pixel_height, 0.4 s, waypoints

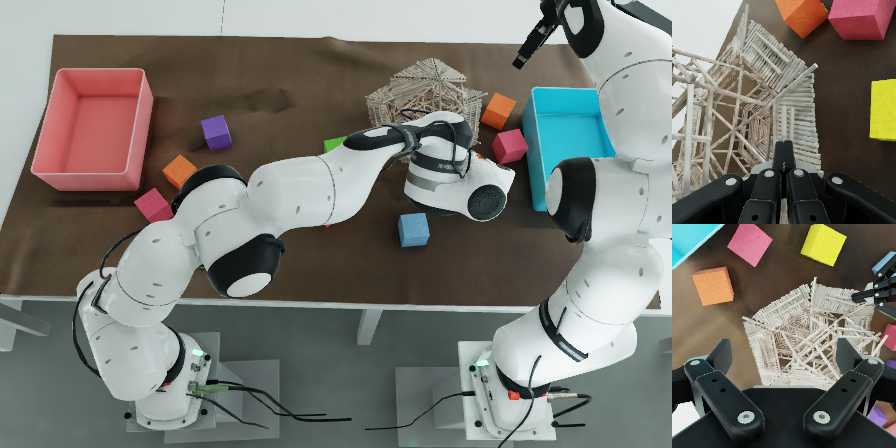R 411 859 760, -22 97 -9, -60 -21 -77, 88. L 287 1030 629, 7 69 72, 49 61 -62, 3. Camera 1197, 1 92 39, 100 -1 0

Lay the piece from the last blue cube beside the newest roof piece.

R525057338500500500501 L455151165500500500497
